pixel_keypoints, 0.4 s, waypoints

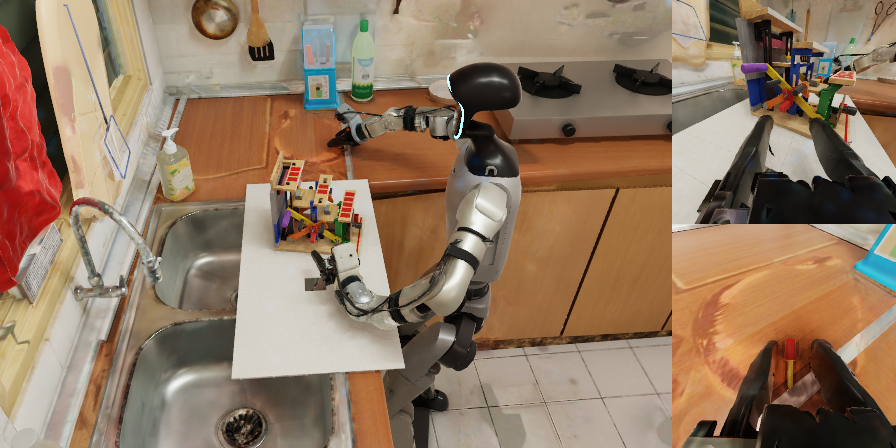R -1 -245 1700, -69 14 71, 55 -53 64, 35. L -20 61 1260, -41 -58 71, 91 -28 29, 40. Camera 919, 0 -77 -64

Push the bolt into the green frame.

R526364505493385507502375503 L514595500502536499480546501
